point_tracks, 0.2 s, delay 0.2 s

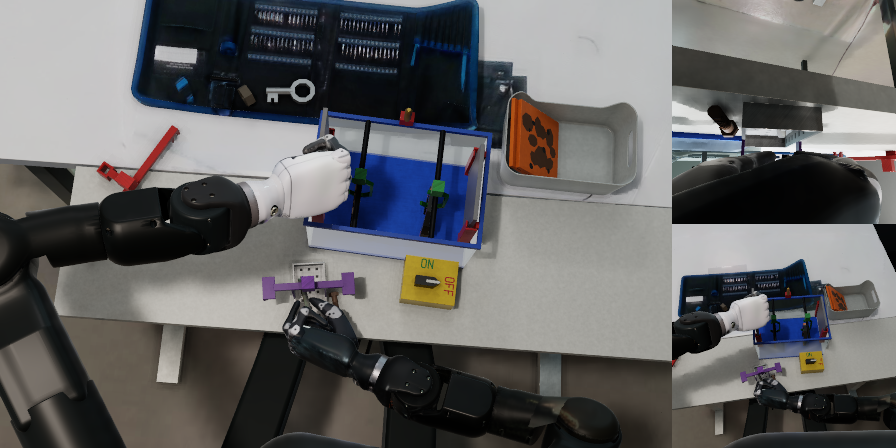R -47 116 1260, -22 -63 75, -96 26 -7, 14, tips -33 91 166, -35 131 177, -33 94 115, -52 95 112, -70 99 108. L -20 -84 1097, 9 -47 88, 99 11 -4, 4, tips 4 96 162, 5 128 172, 14 99 111, 32 102 111, 50 107 111. Camera 1279, 0 -25 -97
0: (321.5, 361.2, 1.170)
1: (315.8, 298.2, 1.261)
2: (293.9, 304.2, 1.259)
3: (-0.033, 0.091, 0.166)
4: (-0.035, 0.131, 0.177)
5: (-0.033, 0.094, 0.115)
6: (-0.052, 0.095, 0.112)
7: (-0.070, 0.099, 0.108)
10: (310.4, 200.8, 0.992)
11: (330.2, 160.5, 1.097)
12: (311.8, 158.6, 1.098)
13: (0.004, 0.096, 0.162)
14: (0.005, 0.128, 0.172)
15: (0.014, 0.099, 0.111)
16: (0.032, 0.102, 0.111)
17: (0.050, 0.107, 0.111)

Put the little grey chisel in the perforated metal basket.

0: (321.5, 361.1, 1.170)
1: (317.9, 297.6, 1.261)
2: (291.8, 304.7, 1.258)
10: (313.0, 196.5, 1.000)
11: (330.7, 160.3, 1.107)
12: (315.6, 158.7, 1.108)
14: (0.005, 0.129, 0.172)
